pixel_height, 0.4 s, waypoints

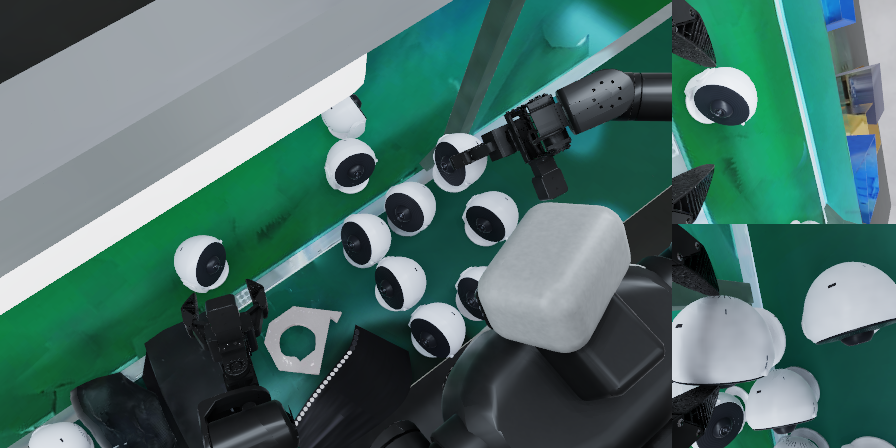R 275 1082 561, -33 92 22, -85 -18 -49, 85. L -218 1063 280, -29 52 80, 95 8 29, 92. Camera 1256, 0 94 35, 100 0 0

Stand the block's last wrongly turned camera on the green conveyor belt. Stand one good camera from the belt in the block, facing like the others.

R464167126499500499459 L220285192500500500499
